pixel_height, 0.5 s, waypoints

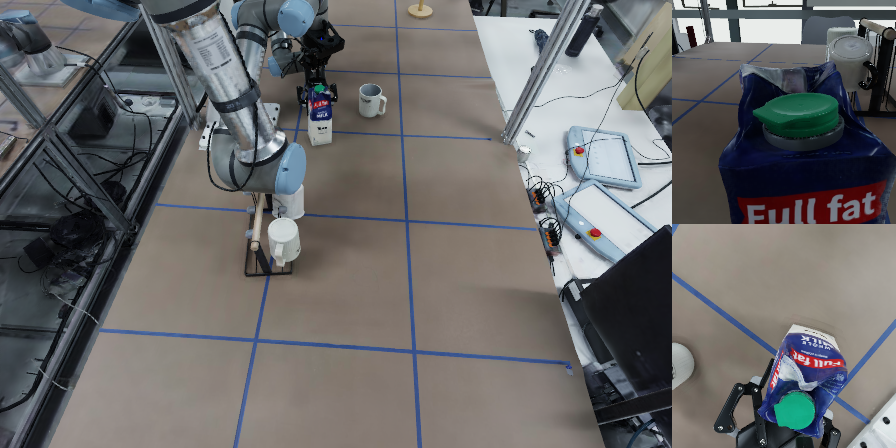R -60 664 1050, -2 99 16, -84 7 -54, 0. L -55 816 1048, 12 46 -88, -99 0 -13, 77. Camera 916, 0 82 57, 100 0 0

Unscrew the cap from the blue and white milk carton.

R318077242500536509540 L319112104500500500499
